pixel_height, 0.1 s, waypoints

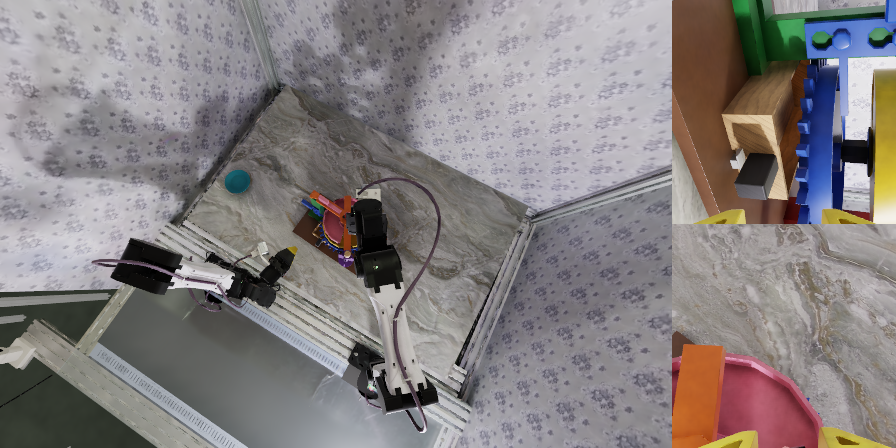R 77 677 200, 1 71 70, 100 -3 2, 19. L -142 864 106, 62 24 75, 22 -97 13, 24. Camera 942, 0 97 23, 100 0 0

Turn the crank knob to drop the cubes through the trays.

R362216265500498503498 L294251077500499499499
